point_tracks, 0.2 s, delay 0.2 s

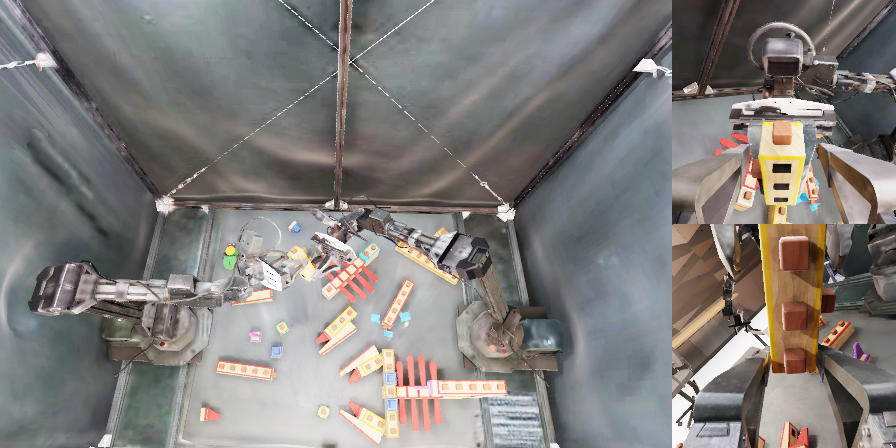R -68 128 1046, -65 67 -36, -65 -25 72, 30. L -98 84 997, 74 -34 58, 67 25 -70, 54. Camera 1235, 2 -43 -90
0: (339.5, 241.4, 1.089)
1: (315.8, 275.8, 1.028)
2: (304.4, 269.4, 1.064)
10: (256.1, 277.5, 0.927)
11: (306.1, 262.2, 0.971)
12: (288.5, 253.0, 1.023)

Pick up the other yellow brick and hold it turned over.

0: (339.1, 240.1, 1.083)
1: (311.8, 272.7, 1.032)
2: (307.1, 270.1, 1.046)
10: (255.4, 279.2, 0.928)
11: (305.3, 264.1, 0.973)
12: (286.9, 254.0, 1.025)
